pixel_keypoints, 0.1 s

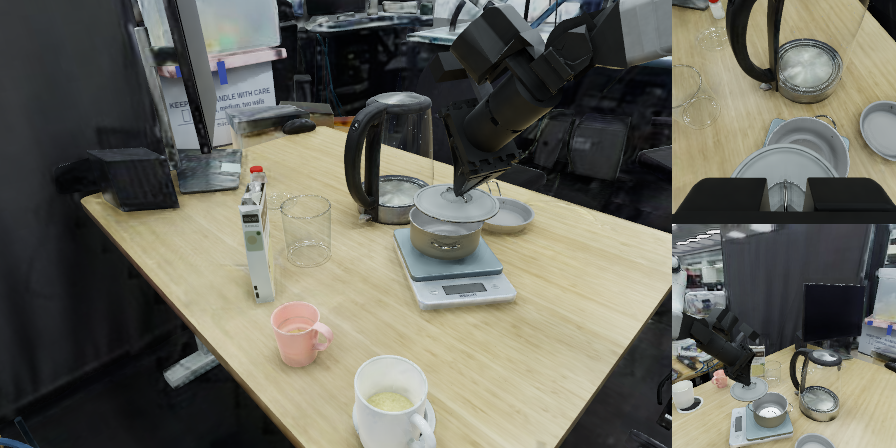R 176 -48 625, -24 29 93, 93 -22 31, 2. Camera 443, -4 -87 -50

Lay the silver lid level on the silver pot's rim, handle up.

R682404522624463515633458514
